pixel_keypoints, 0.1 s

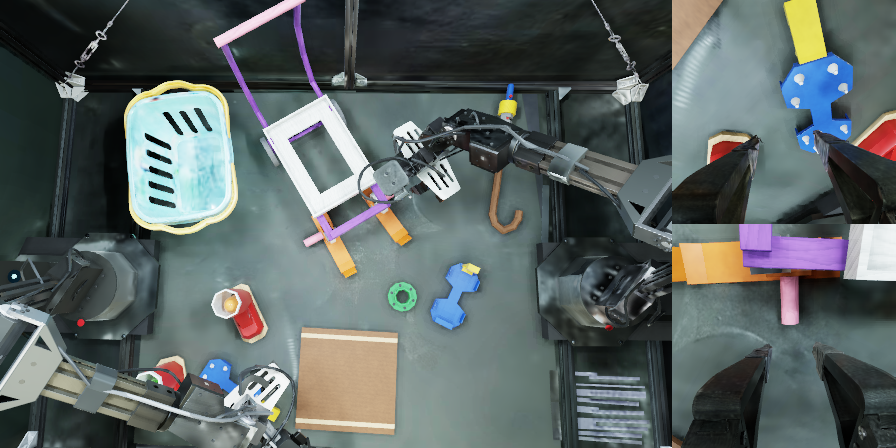R 142 -87 839, -21 28 94, -55 -83 12, 30. L -158 291 760, -13 10 99, -72 68 -16, 38. Camera 866, -1 -15 -99

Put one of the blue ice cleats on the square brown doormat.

R597395500579452500563417500 L399787504392771502416729503
